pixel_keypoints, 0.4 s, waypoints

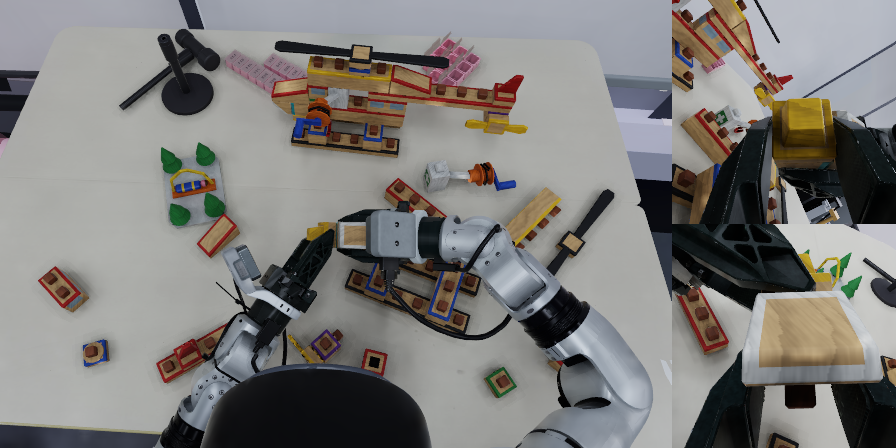R 13 15 595, -88 -1 48, 4 -100 6, 32. L -16 16 580, 55 -81 19, 34 1 -94, 31. Camera 700, 0 -42 -91

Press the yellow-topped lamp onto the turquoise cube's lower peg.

R601520501509556501512476502 L431638499489518524484517474
